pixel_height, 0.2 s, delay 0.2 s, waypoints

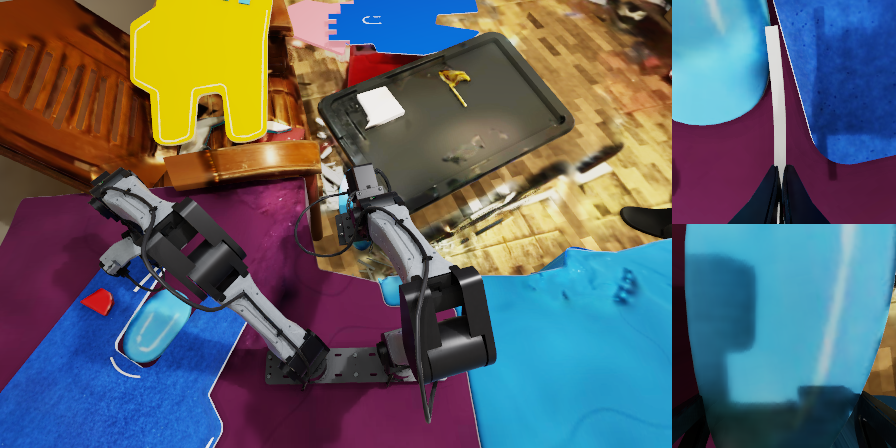R 51 751 396, -4 93 35, 99 -1 15, 81. L -422 757 319, -16 96 -22, -80 1 60, 4. Camera 838, -2 88 48, 100 2 0

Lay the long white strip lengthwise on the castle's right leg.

R335241086500464501458 L135275075499498500496
